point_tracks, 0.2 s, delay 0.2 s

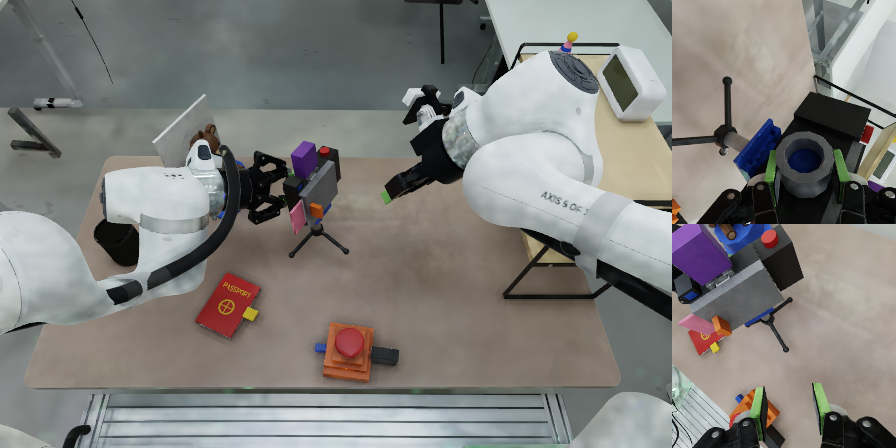R 109 -57 746, -46 32 83, 76 -34 55, 45. L -83 -76 848, 77 -10 63, 17 -92 -35, 47. Camera 879, 2 -53 -85
0: (442.3, 161.9, 0.647)
1: (384.7, 197.5, 0.729)
2: (409.5, 186.7, 0.764)
10: (240.7, 189.3, 0.772)
11: (297.2, 170.4, 0.836)
12: (292.8, 201.9, 0.859)

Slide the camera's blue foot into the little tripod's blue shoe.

0: (442.3, 161.9, 0.647)
1: (384.7, 197.6, 0.729)
2: (409.5, 186.8, 0.764)
10: (250.0, 191.0, 0.773)
11: (303.1, 179.3, 0.845)
12: (300.8, 191.5, 0.857)
